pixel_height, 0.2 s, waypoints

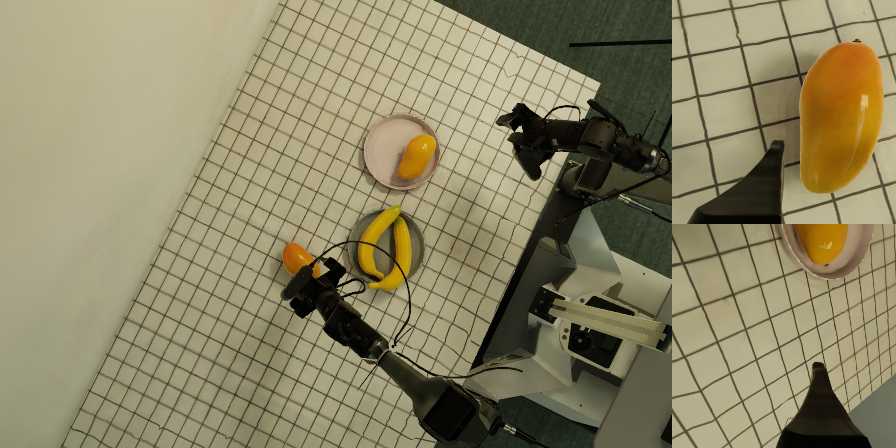R 364 1244 276, -50 83 27, -60 -55 58, 46. L -60 1354 -41, -33 86 38, 65 -8 75, 90. Camera 1435, 0 100 6, 100 0 0

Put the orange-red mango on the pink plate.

R508129190500500500501 L309276086501501501501
